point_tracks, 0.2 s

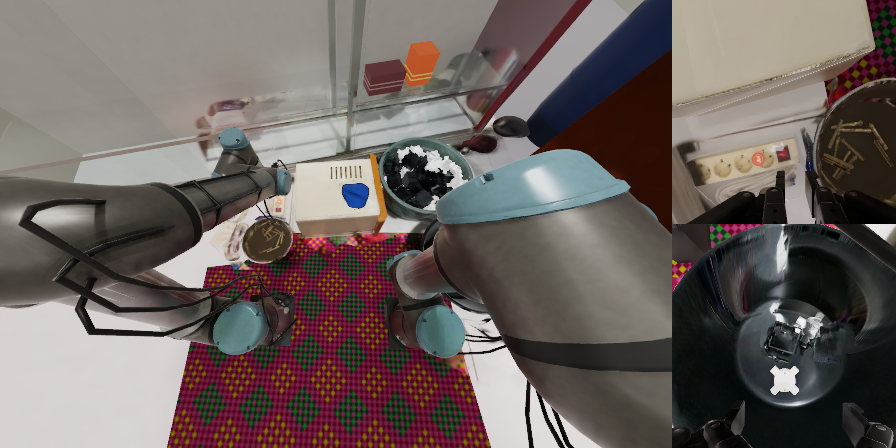R 587 105 658, 1 38 92, 10 -92 38, 87. L -296 -133 833, 1 37 93, -19 91 -37, 22. Camera 747, -1 -38 -93
0: (536.9, 244.3, 0.547)
1: (507.2, 269.5, 0.638)
2: (499.9, 239.4, 0.679)
10: (258.6, 177.7, 0.722)
11: (267.6, 198.0, 0.825)
12: (270.6, 190.0, 0.841)

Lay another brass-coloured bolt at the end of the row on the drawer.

0: (537.0, 244.2, 0.547)
1: (507.3, 269.5, 0.638)
2: (500.0, 239.4, 0.679)
10: (241.8, 204.5, 0.722)
11: (254.8, 221.5, 0.825)
12: (254.3, 213.0, 0.841)
